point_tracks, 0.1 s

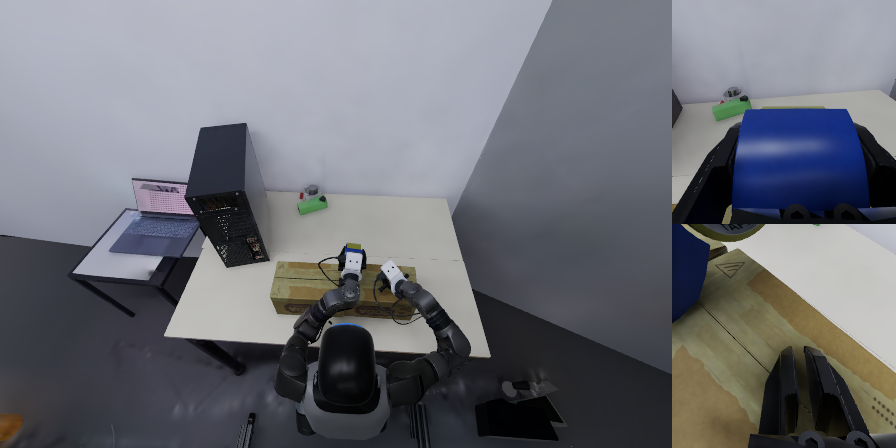R 167 188 995, -43 -15 89, 78 -57 27, 5. L 61 92 945, 12 -72 69, 99 12 -4, 58. Camera 1055, -1 -64 -77
0: (403.5, 287.8, 0.888)
1: (379.6, 278.0, 0.991)
2: (384.7, 273.7, 0.998)
10: (350.8, 280.7, 0.862)
11: (364.9, 252.2, 0.943)
12: (342.4, 249.3, 0.947)

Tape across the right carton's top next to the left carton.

0: (403.3, 290.8, 0.895)
1: (380.2, 283.0, 1.000)
2: (385.1, 278.7, 1.008)
10: (351.7, 269.9, 0.891)
11: (360.5, 242.1, 0.972)
12: (346.3, 240.7, 0.973)
